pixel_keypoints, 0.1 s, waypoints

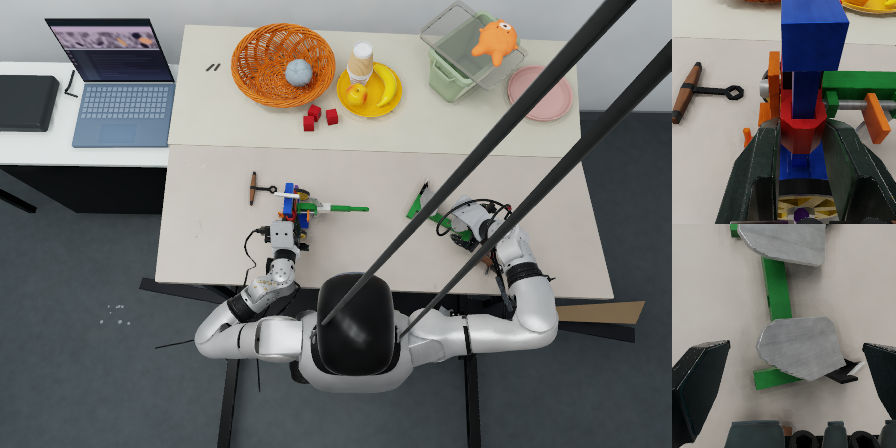R 307 -4 1004, -23 -17 96, 63 -78 1, 81. L -109 -11 1015, 6 -78 62, 100 3 -6, 22. Camera 1046, 1 -31 -95

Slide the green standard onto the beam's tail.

R645559534604523519646498505 L449555500460494500452494499
